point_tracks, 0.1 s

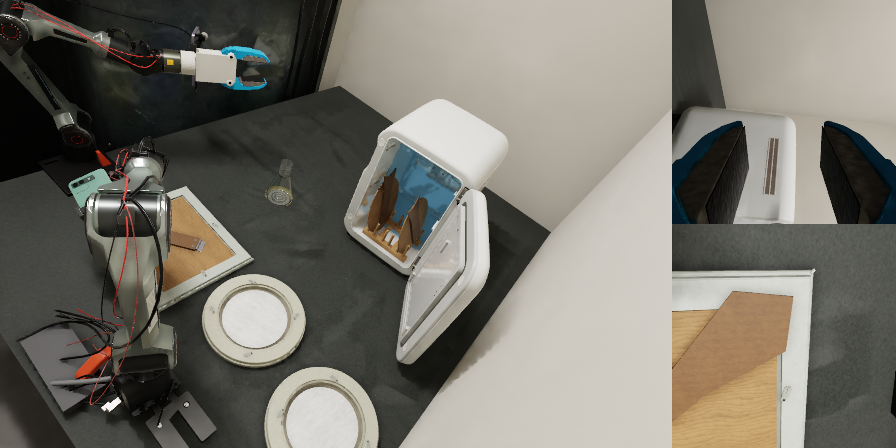R -484 74 941, -42 59 69, -63 -74 24, 23. L -203 -426 1117, 92 -5 38, 21 -76 -62, 49. Camera 863, 27 -67 -69
0: (133.0, 225.6, 0.858)
1: (133.6, 262.7, 0.936)
2: (124.4, 248.7, 0.946)
10: (218.3, 66.3, 1.071)
11: (264.3, 57.8, 1.095)
12: (261.8, 82.6, 1.138)

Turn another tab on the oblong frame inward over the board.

0: (135.9, 225.4, 0.860)
1: (137.4, 262.1, 0.939)
2: (128.1, 248.4, 0.949)
10: (218.3, 66.4, 1.071)
11: (264.3, 57.8, 1.095)
12: (261.8, 82.7, 1.138)
